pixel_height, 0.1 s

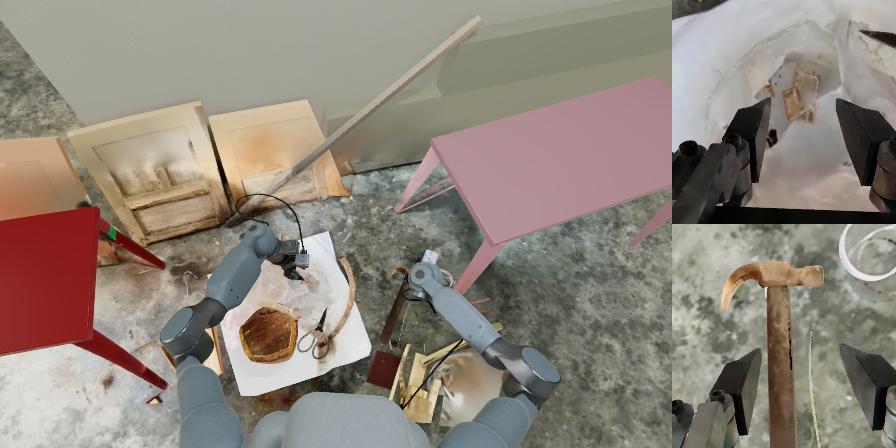R 303 1387 459, 10 96 27, 92 1 -39, 51. L -95 1396 493, 38 92 -3, -5 -1 -100, 40. Camera 1544, 1 90 44, 100 -2 0

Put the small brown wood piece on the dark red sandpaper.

R416282158500500499501 L303274148500502501499
